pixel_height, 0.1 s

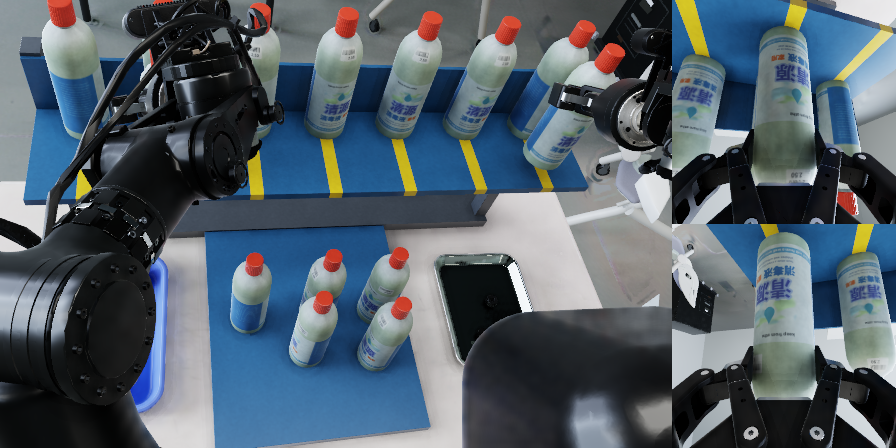R 424 510 594, 7 59 80, -100 -1 10, 58. L -108 539 527, -28 69 67, -92 1 -40, 58. Camera 994, 14 82 56, 99 -17 0

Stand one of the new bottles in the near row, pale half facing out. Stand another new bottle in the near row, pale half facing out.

R583097475500509499486 L165098455500500501486
